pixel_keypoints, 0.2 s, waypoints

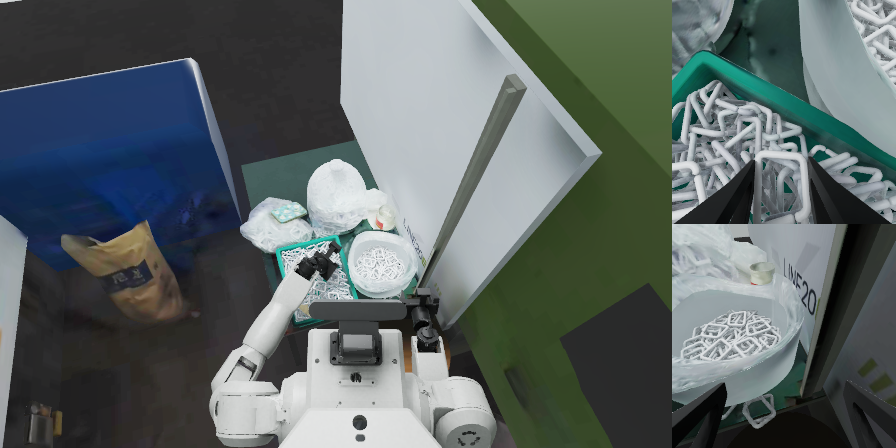R 280 244 1437, -1 -58 81, 100 0 2, 89. L -16 157 1599, 42 1 91, 72 60 -34, 40. Camera 1509, 1 -53 -85

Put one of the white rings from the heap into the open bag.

L481546467500551469493538467
